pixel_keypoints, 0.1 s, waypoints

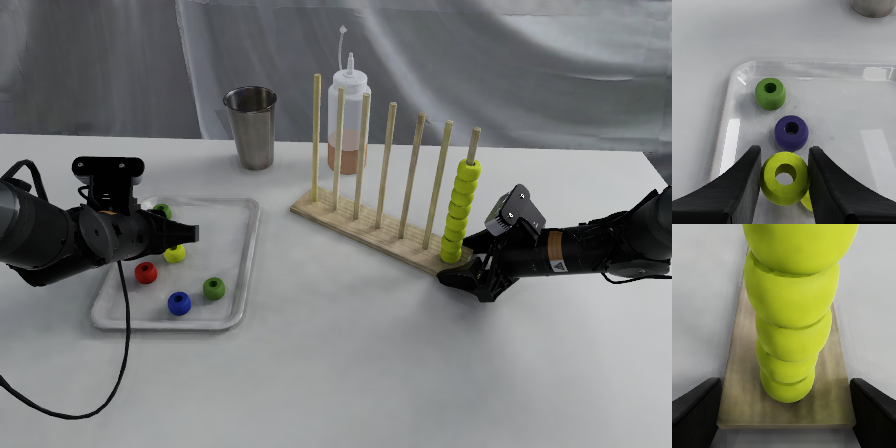R 173 51 698, -70 13 70, 54 -54 65, 71. L -252 5 666, -3 -6 100, 100 2 3, 27. Camera 513, 2 -74 -67

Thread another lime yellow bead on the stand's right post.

R706543500610581504632530496 L296509485355502482332497490
